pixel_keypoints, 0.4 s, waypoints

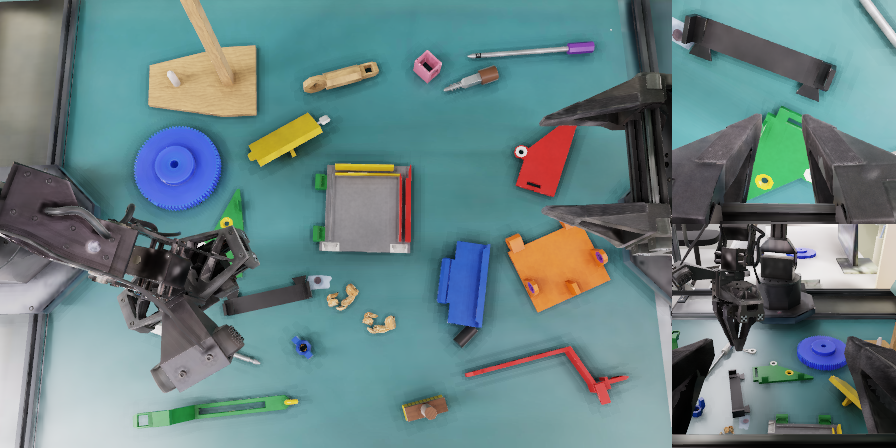R 191 -51 499, -100 0 3, 1 -98 20, 74. L -138 81 704, 27 27 92, -85 52 10, 20. Camera 792, -5 -22 -97

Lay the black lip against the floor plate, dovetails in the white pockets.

R858411500 L356617532369633532396623539
